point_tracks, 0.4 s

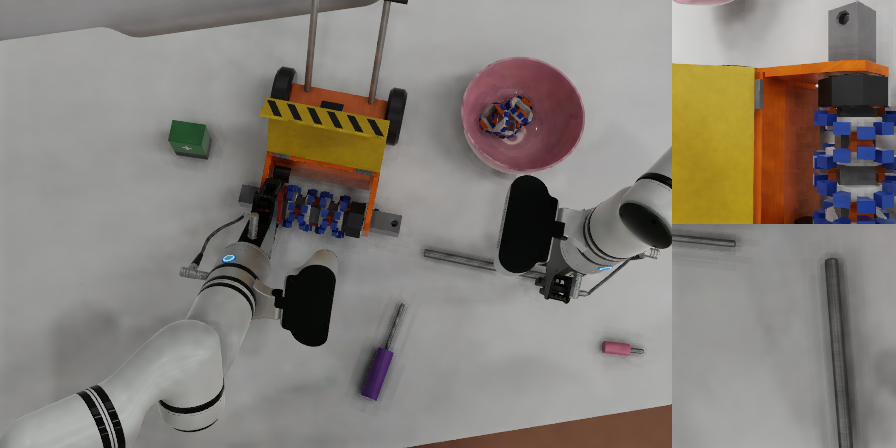R 253 57 958, -5 24 97, 21 -95 25, 19. L -76 -23 966, 15 -49 86, -14 85 51, 44. Camera 975, 0 -25 -97
0: (582.4, 250.5, 0.842)
1: (545.3, 287.4, 0.953)
2: (549.9, 256.3, 0.963)
10: (248.9, 257.3, 0.863)
11: (270.4, 227.6, 0.982)
12: (275.6, 181.8, 0.950)

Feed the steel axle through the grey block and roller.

0: (572.9, 252.5, 0.856)
1: (537.6, 288.2, 0.967)
2: (542.2, 258.2, 0.977)
10: (249.1, 257.2, 0.863)
11: (272.3, 212.3, 0.971)
12: (274.0, 197.6, 0.961)
